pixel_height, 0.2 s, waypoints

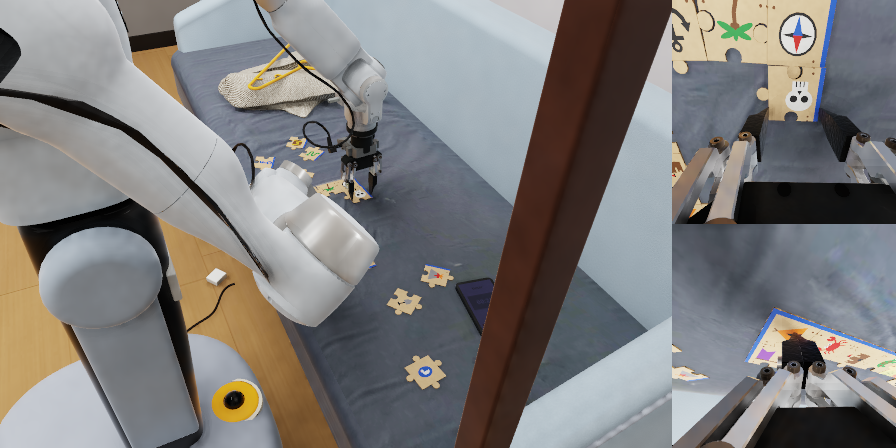R -15 812 829, 30 88 37, -78 0 63, 0. L 52 808 1072, 1 100 -1, 89 0 45, 50. Camera 823, -1 64 77, 100 1 0

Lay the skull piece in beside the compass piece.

R333267011500500500500 L361193017500500500489
